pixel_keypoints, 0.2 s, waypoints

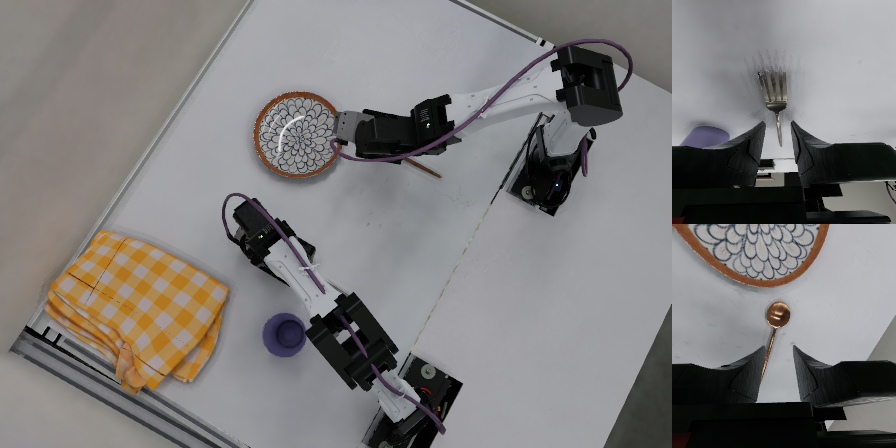R 98 -177 1192, -40 -17 90, 17 -98 -11, 42. L -75 94 1209, 1 19 98, 51 -85 16, 42. Camera 1224, -1 -17 -98

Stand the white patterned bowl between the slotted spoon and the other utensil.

R566393497536401499538352488 L459559448469543454451587453
